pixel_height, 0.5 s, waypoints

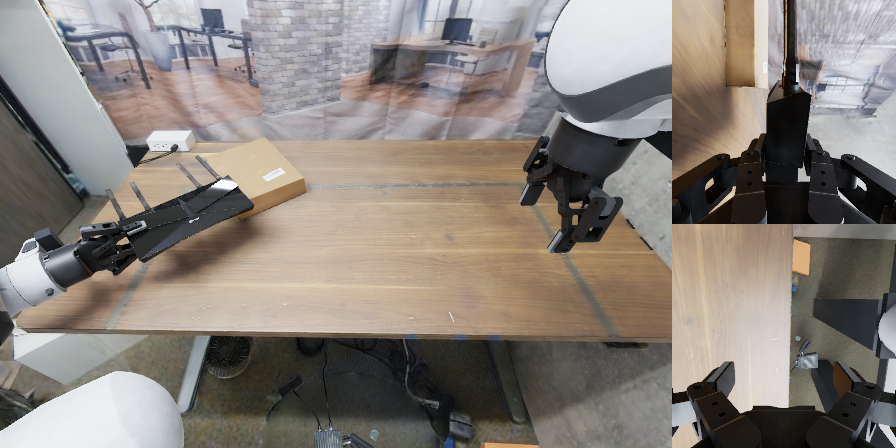R 281 322 304, 1 100 -2, -1 -2 -100, 85. L -425 495 447, 77 4 64, 2 -100 3, 30. Camera 628, -1 72 69, 100 2 0

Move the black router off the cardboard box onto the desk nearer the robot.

L137273086489500513470
